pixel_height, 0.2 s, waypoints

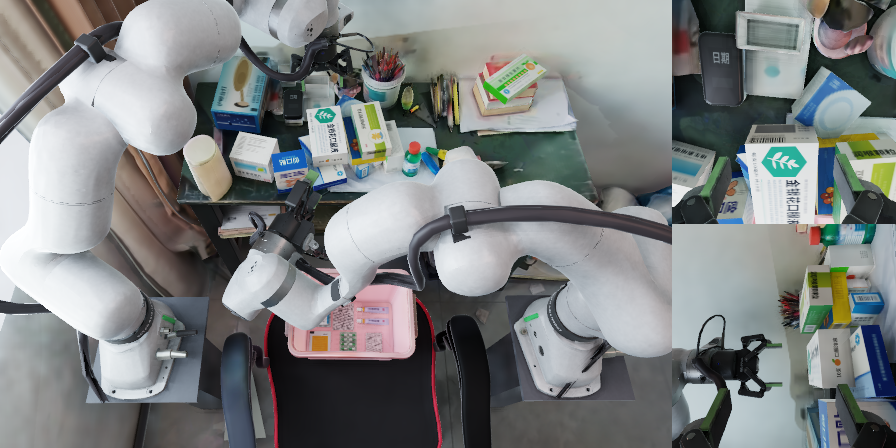R -49 929 563, 47 -1 88, 3 100 0, 91. L -40 924 847, 0 100 0, 99 0 13, 90. Camera 1083, 0 90 44, 100 1 0

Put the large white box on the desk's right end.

R317183152500500500498 L322086159500500500498
